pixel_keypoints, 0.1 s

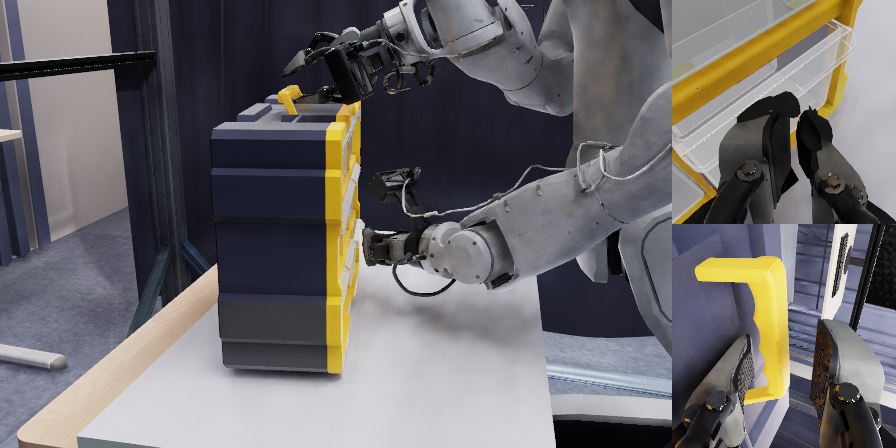R -59 -187 920, -90 37 22, -41 -89 -21, 33. L 54 35 1101, -62 -2 79, 78 -18 60, 0. Camera 429, 0 -96 -29

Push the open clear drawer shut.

R537246501465327502450278502 L578538500530531499521534499
